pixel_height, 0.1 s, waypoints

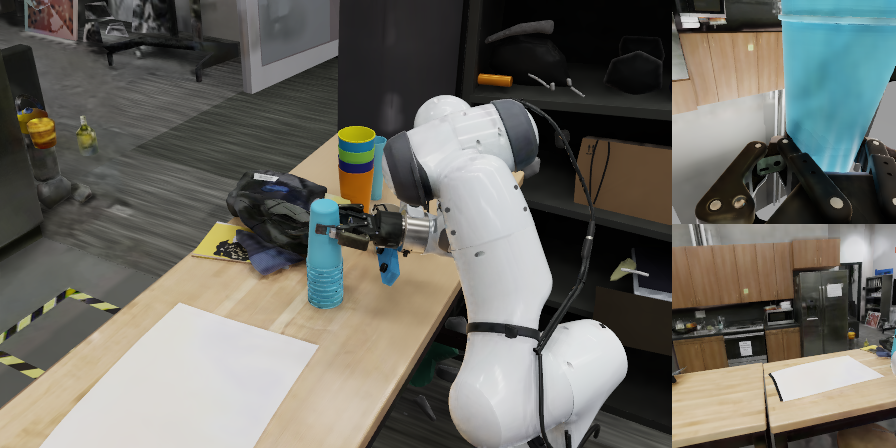R -33 727 1170, -98 -17 -6, 6 0 -100, 52. Camera 923, 0 53 85, 100 0 0

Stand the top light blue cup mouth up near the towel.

R320199249500500500488
